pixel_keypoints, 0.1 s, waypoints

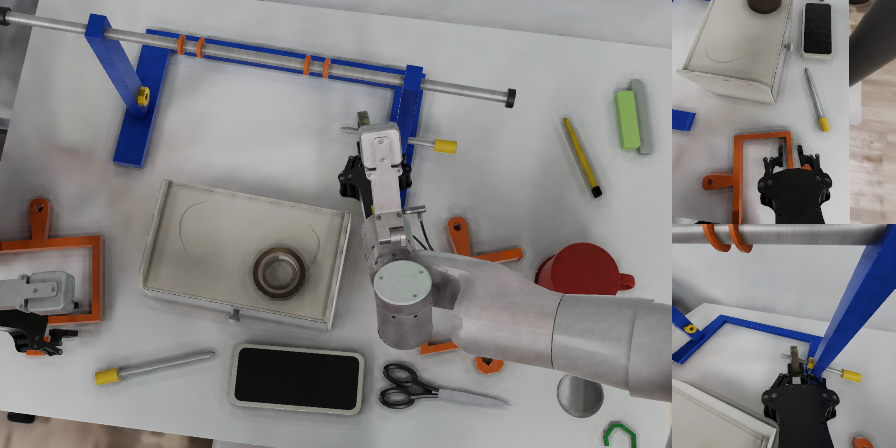R 42 -91 1092, -12 -71 70, 99 -14 2, 12. L -340 119 1083, 50 20 85, 6 96 -26, 28. Camera 1100, 0 -26 -97

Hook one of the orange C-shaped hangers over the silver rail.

R548492500525394499540391499 L156624508234658509234623505
